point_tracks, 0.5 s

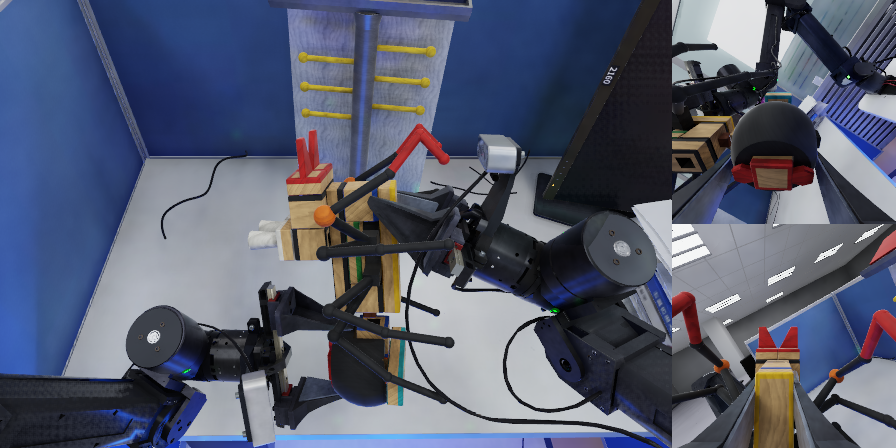R 43 -21 433, -90 -43 1, 17 -32 93, 31. L 9 146 497, 98 -2 -19, 8 95 31, 76. Camera 703, 1 -65 -76
0: (497.1, 256.4, 0.431)
1: (379.6, 209.8, 0.409)
2: (383.6, 194.7, 0.457)
10: (239.5, 355.4, 0.519)
11: (347.1, 395.6, 0.512)
12: (340.4, 319.8, 0.482)

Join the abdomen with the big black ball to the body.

0: (497.4, 255.7, 0.431)
1: (381.2, 203.9, 0.423)
2: (382.8, 198.1, 0.442)
10: (239.2, 355.9, 0.519)
11: (346.2, 376.5, 0.504)
12: (340.6, 333.3, 0.488)
